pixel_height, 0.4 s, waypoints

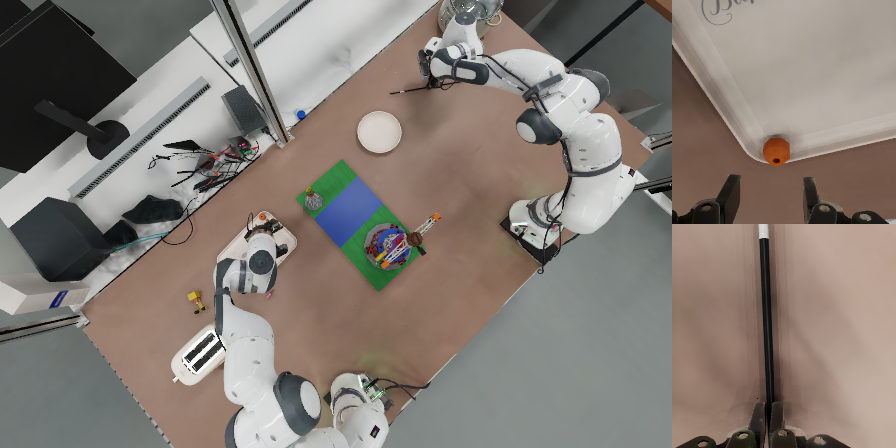R 432 1163 812, 0 100 -1, -18 1 98, 5. L -302 1080 149, -24 87 43, -88 0 -48, 42. Camera 1181, 0 99 14, 100 0 0

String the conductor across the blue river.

R432081050500500500495 L262221071500499501501
